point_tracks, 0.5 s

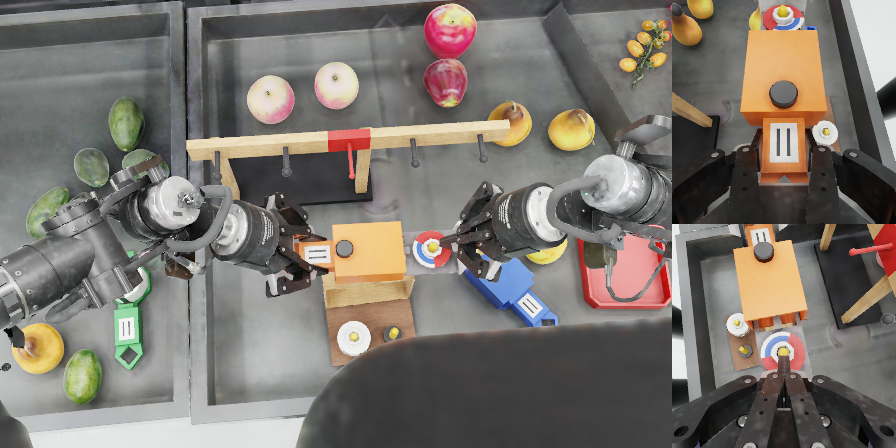R 151 25 842, -50 22 84, 13 -94 32, 0. L -25 44 874, 62 23 76, 5 94 -33, 39. Camera 1053, 0 -33 -94
0: (517.8, 222.9, 0.741)
1: (450.0, 249.9, 0.839)
2: (451.2, 235.5, 0.845)
10: (255.3, 237.6, 0.784)
11: (318.7, 277.1, 0.865)
12: (316.8, 235.6, 0.884)

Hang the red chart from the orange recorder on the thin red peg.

0: (518.9, 223.7, 0.742)
1: (450.0, 265.6, 0.833)
2: (453.4, 222.4, 0.852)
10: (255.5, 237.6, 0.784)
11: (318.2, 263.2, 0.871)
12: (317.6, 249.2, 0.878)
